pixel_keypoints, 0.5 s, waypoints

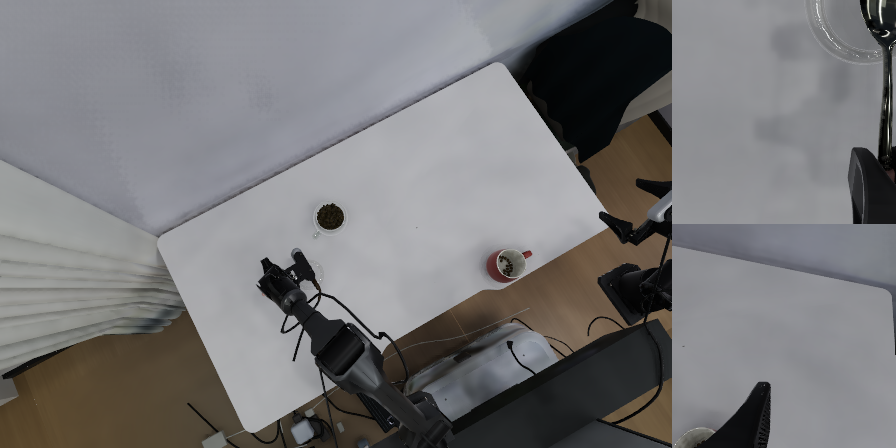R 601 -49 971, -51 -48 71, 75 -66 8, 100. L -146 159 1231, -6 14 99, 53 84 -9, 9. Camera 1335, 0 -22 -98

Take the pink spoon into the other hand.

R791461522717458511751392507 L471566467477569471470564470
